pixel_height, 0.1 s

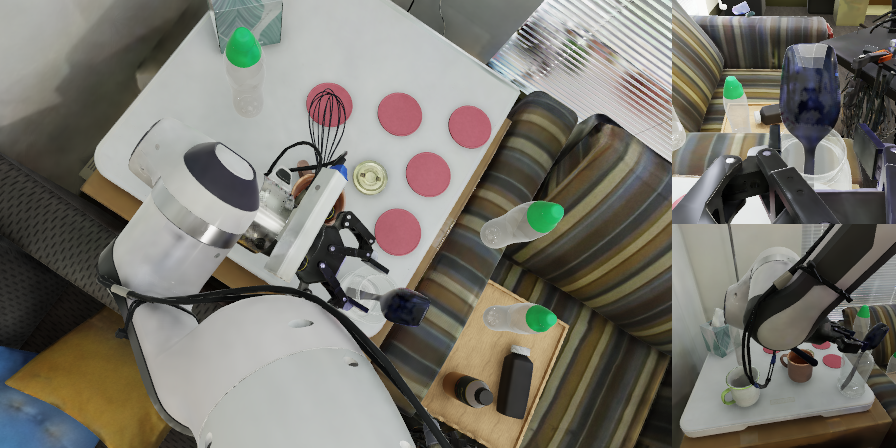R 145 652 25, 82 36 -45, -48 0 -88, 56. Camera 852, 14 97 17, 99 -14 0

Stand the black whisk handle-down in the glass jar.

R369287199500500500499
